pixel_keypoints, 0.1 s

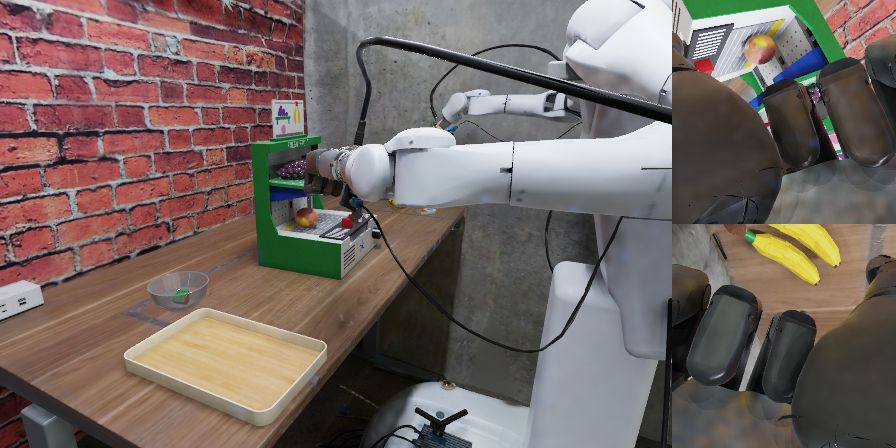R 320 -237 1602, -24 96 15, 24 21 -95, 53, tips -25 -125 250, -23 -189 251, -3 -137 150, 18 -140 143, 34 -152 127. L 3 -37 783, -16 65 74, -59 -67 46, 75, tips -55 123 240, -56 211 239, -19 146 142, 0 150 131, 19 159 122. Camera 418, 0 -96 -28

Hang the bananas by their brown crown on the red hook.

R585371503575414508583417501t500500500i500500500r500500500l500500500 L513402500487448502517497498t500500500i500499500r500500500
